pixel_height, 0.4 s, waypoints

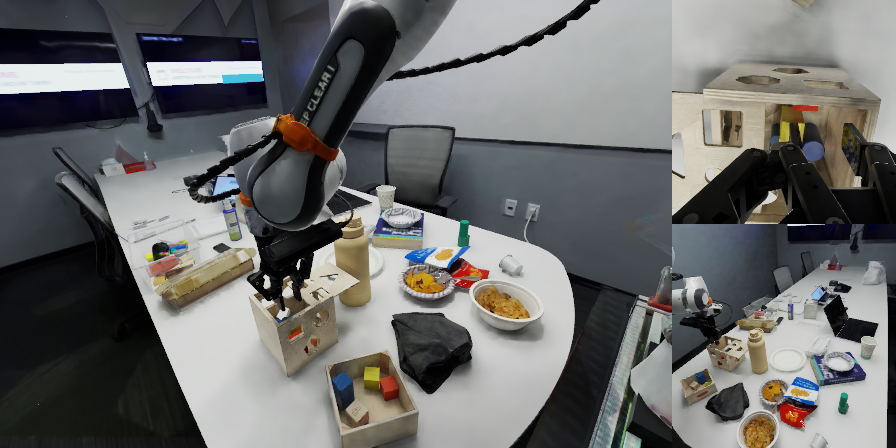R -128 375 458, 1 100 1, -75 1 -66, 36. Camera 542, -4 42 91, 100 9 0

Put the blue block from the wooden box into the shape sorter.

R310300193497458498499
